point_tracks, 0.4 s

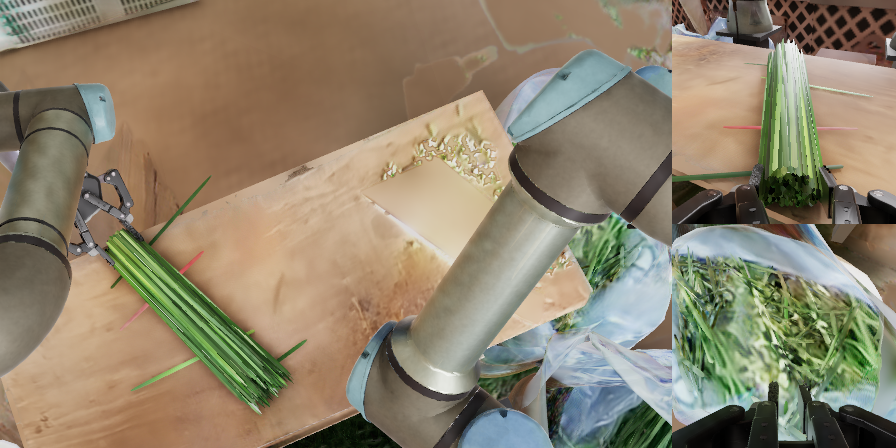R 421 -72 1582, 0 33 95, -53 -80 27, 18. L -308 33 1399, 61 72 33, -69 69 -23, 46. Camera 1353, 0 -32 -95
0: (615.8, 150.3, 1.469)
1: (602.7, 189.0, 1.577)
2: (588.4, 170.4, 1.587)
10: (62.8, 185.3, 1.360)
11: (104.4, 262.8, 1.391)
12: (138.5, 230.7, 1.407)

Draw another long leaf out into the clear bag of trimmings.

0: (617.1, 148.4, 1.462)
1: (603.9, 187.4, 1.570)
2: (589.5, 168.7, 1.580)
10: (62.8, 185.3, 1.360)
11: (105.5, 261.7, 1.392)
12: (137.4, 231.7, 1.406)
